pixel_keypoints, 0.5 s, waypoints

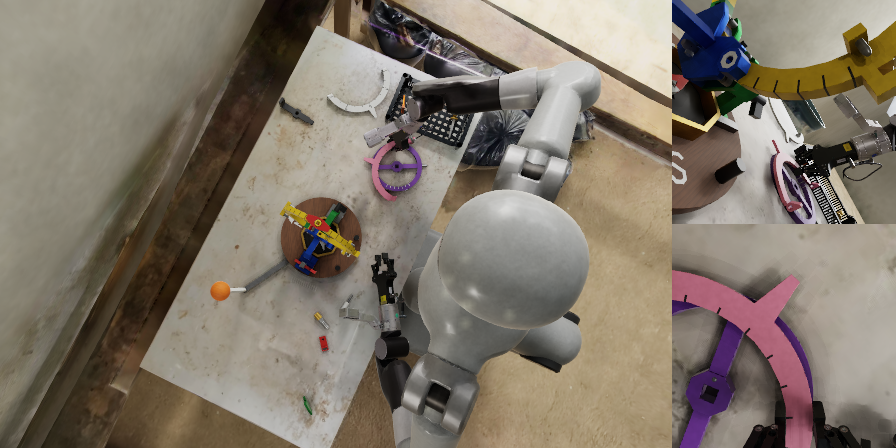R 181 -254 1459, -24 24 94, -42 -90 12, 20. L 135 102 1354, -10 -96 27, 50 -28 -82, 26. Camera 1434, 0 -13 -99

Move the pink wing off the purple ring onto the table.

R573343453557378455555370454 L540639439547573428530574427
